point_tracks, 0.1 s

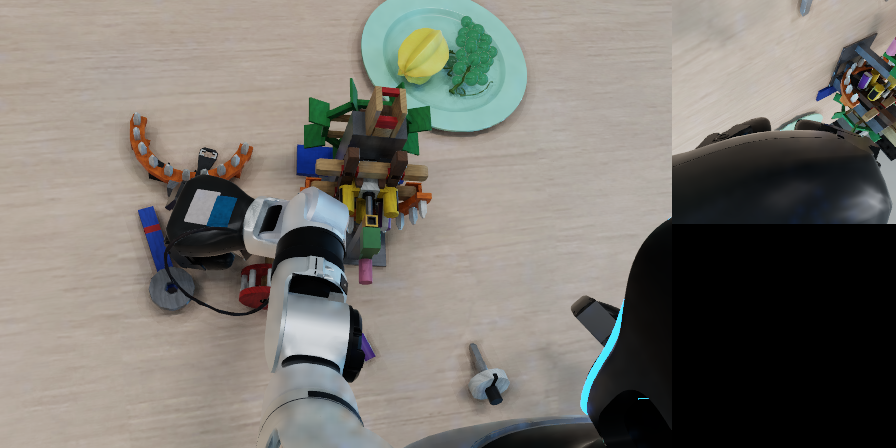R 271 86 707, -51 -34 79, -75 -26 -60, 21, tips -33 71 132, -34 97 125, -59 42 53. L -142 8 772, -6 18 98, -86 -51 4, 21, tips 25 69 118, 25 98 120, 54 44 49. Camera 728, 19 -41 -89
0: (692.7, 359.2, 0.612)
1: (597.4, 307.3, 0.719)
2: (577.5, 300.2, 0.695)
3: (-0.033, 0.071, 0.132)
4: (-0.034, 0.097, 0.125)
5: (-0.059, 0.042, 0.053)
10: (201.0, 210.3, 0.654)
11: (200.7, 221.8, 0.773)
12: (230.4, 239.6, 0.771)
13: (0.025, 0.069, 0.118)
14: (0.025, 0.098, 0.120)
15: (0.054, 0.044, 0.049)

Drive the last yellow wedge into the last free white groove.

0: (692.9, 359.0, 0.612)
1: (599.1, 307.6, 0.721)
2: (576.1, 299.4, 0.693)
10: (202.0, 210.3, 0.655)
11: (209.9, 226.5, 0.773)
12: (224.4, 235.1, 0.772)
13: (0.024, 0.072, 0.117)
14: (0.024, 0.096, 0.119)
